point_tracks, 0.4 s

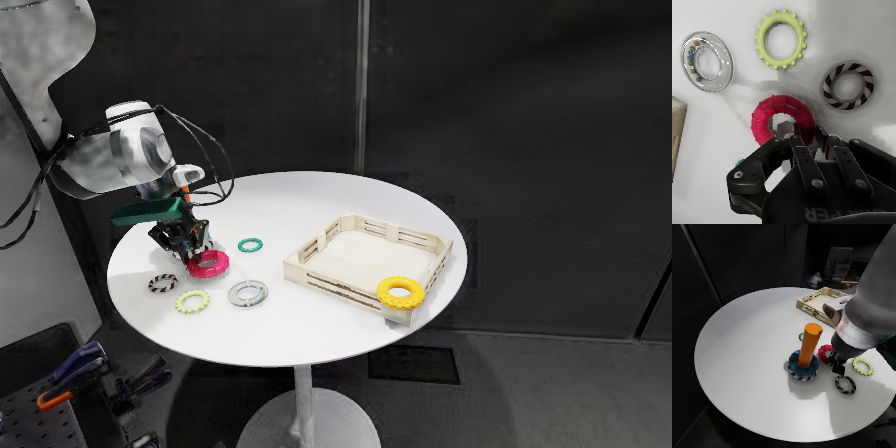R -328 78 860, 18 87 46, -98 12 16, 27. Camera 520, 0 -88 -48
0: (171.6, 211.7, 0.804)
1: (201.1, 257.2, 0.856)
2: (182.2, 259.3, 0.864)

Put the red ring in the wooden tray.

0: (191.8, 193.9, 0.768)
1: (215.8, 242.6, 0.825)
2: (206.8, 244.1, 0.826)
